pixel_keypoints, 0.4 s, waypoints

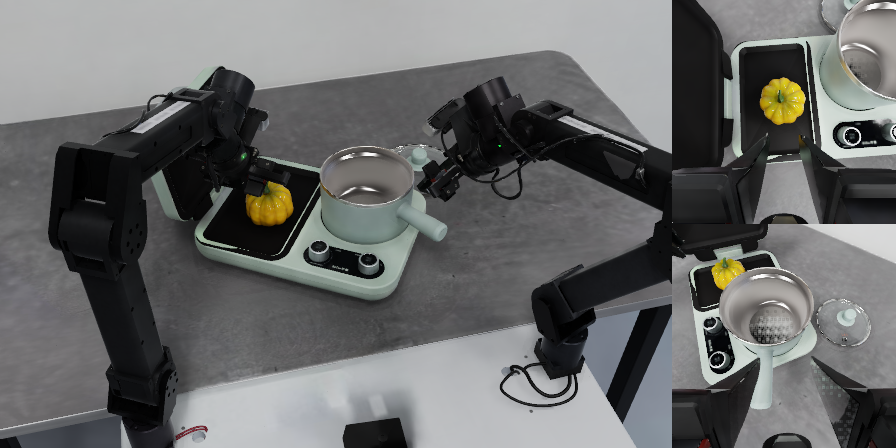R 156 -73 1234, -50 25 83, 65 -53 54, 55. L -138 -57 1240, 18 36 92, 92 27 -29, 32. Camera 963, 0 -73 -68

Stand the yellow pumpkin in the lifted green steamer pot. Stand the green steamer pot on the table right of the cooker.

R640443487572483488605447489 L391397500428453501401442499
